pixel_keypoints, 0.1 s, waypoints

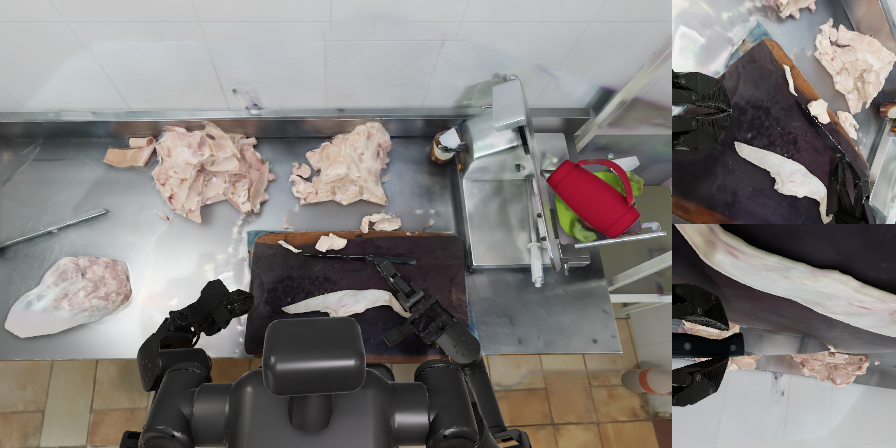R 117 104 1301, -59 -66 46, -21 -42 -88, 32. L -224 193 1211, 50 -15 85, 65 71 -26, 0. Camera 1343, 1 -35 -94

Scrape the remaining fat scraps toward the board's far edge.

R570601498542556487540553508 L382631500417614500412606500
